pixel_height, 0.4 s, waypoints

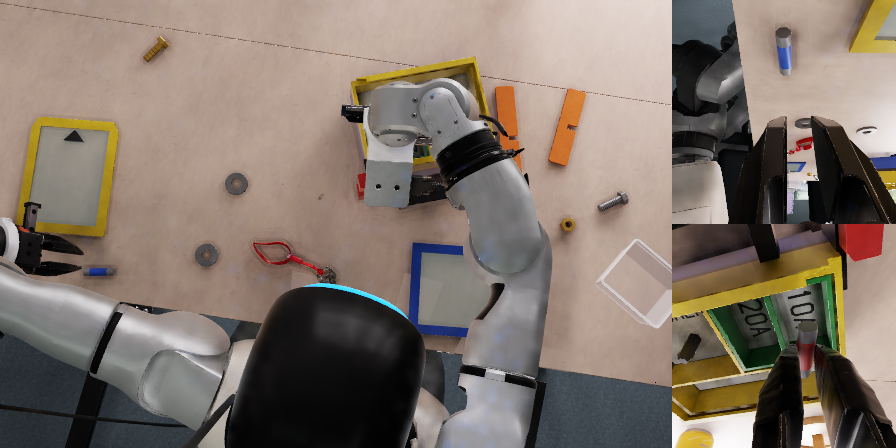R 61 829 265, -1 99 17, -100 -2 5, 9. L -319 851 114, 55 84 -2, 5 0 100, 14. Camera 920, 0 98 18, 100 0 0

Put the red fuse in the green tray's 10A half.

R386134091500500500491 L068264070499498502501
